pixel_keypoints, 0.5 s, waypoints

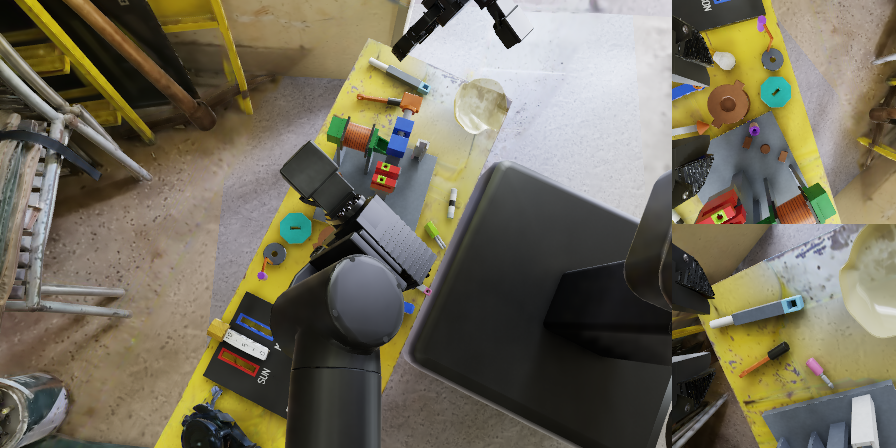R 133 -331 890, -38 26 89, -61 65 -45, 36. L 9 13 708, -16 -2 99, 70 -70 10, 46. Camera 913, 0 -20 -98

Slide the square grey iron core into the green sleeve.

R577214558555234550541264569 L523674423530614435487649438
